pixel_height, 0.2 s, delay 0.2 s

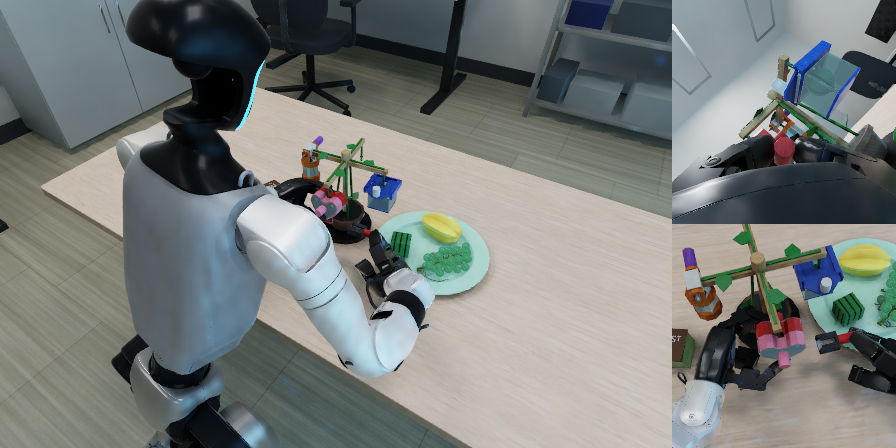R 73 591 599, -30 -46 84, 33 77 54, 12, tips -32 76 131, -33 94 124, -59 42 53. L -17 576 656, 85 -3 -52, 52 5 85, 38, tips 26 61 119, 27 107 122, 54 44 49. Camera 694, 0 68 73, 100 0 0

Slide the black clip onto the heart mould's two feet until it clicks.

R363233102510502494488t500500500i500501500m500500500 L329210121500500499462t500499500i500501500
